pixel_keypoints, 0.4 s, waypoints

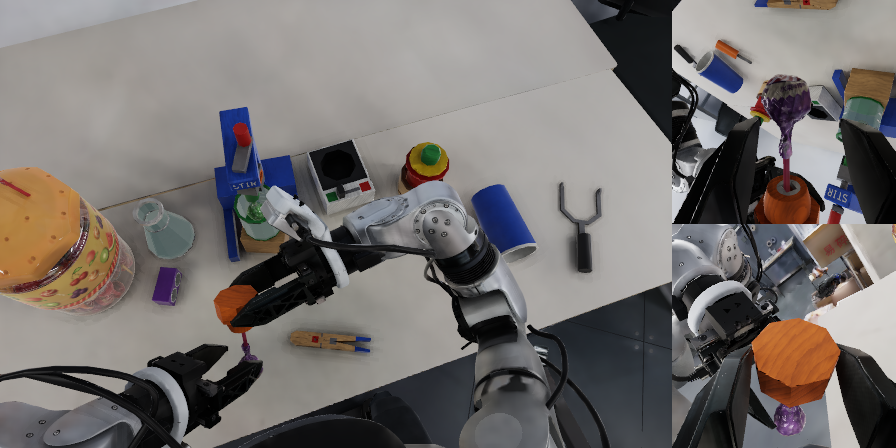R -97 80 451, -88 44 -16, -34 -37 86, 42. L -104 142 474, 47 -13 87, -88 -17 45, 43. Camera 680, 0 -40 -92

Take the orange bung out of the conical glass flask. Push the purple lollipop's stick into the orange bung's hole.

R436509480320554587335508542 L278812439366703451410733450
